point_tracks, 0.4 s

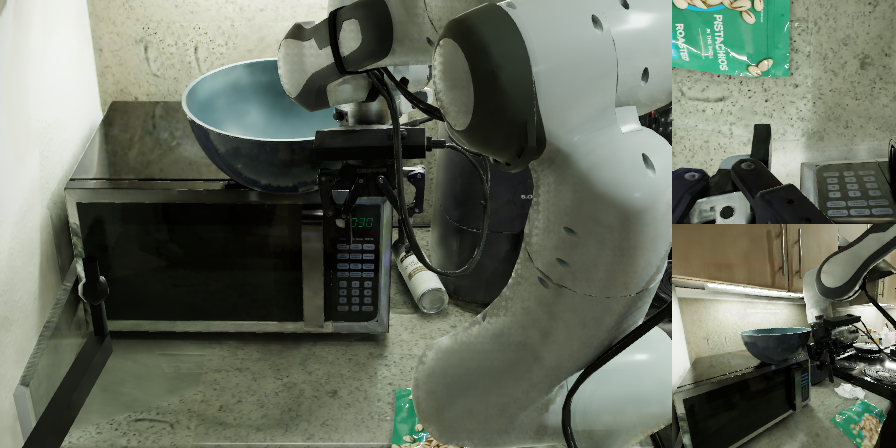R 53 18 1265, 7 91 41, -99 2 13, 66. Camera 928, 0 -86 -51
0: (370.4, 153.4, 1.216)
1: (407.8, 237.1, 1.260)
2: (343.7, 238.4, 1.271)

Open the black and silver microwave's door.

0: (344.2, 176.8, 1.173)
1: (381.4, 238.2, 1.259)
2: (322.2, 237.7, 1.269)
